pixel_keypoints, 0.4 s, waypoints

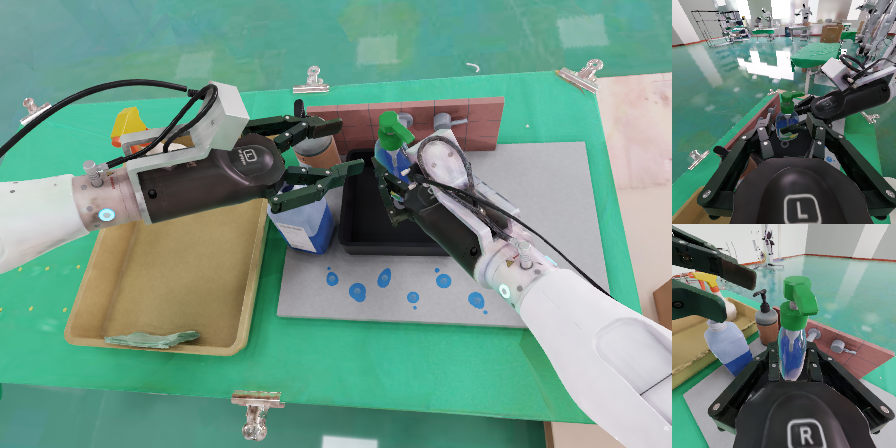R 75 -91 646, -41 -55 73, 85 -53 8, 36. L 12 -93 563, 91 -25 32, 38 81 -44, 61. Camera 700, -19 -44 -88

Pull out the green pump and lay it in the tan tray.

R603469500548408503560397498 L465407532568402538538339534
